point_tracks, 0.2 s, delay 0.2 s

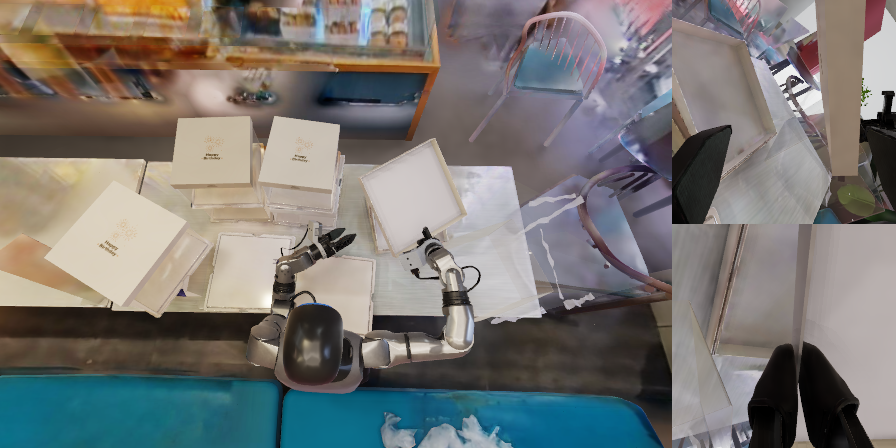R 258 55 980, -8 -19 98, -46 -86 -20, 2. L 34 28 964, 84 -48 25, 38 19 -91, 75. Camera 1150, 1 -35 -94
0: (435.8, 252.8, 0.862)
1: (421.9, 245.1, 0.982)
2: (419.0, 238.9, 0.977)
10: (313.1, 253.4, 0.934)
11: (354.1, 236.8, 0.921)
12: (341.1, 229.9, 1.007)

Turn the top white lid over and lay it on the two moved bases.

0: (435.7, 252.8, 0.862)
1: (421.8, 244.8, 0.982)
2: (419.1, 239.2, 0.978)
10: (319.5, 250.7, 0.924)
11: (361.0, 234.0, 0.905)
12: (348.6, 227.4, 0.993)
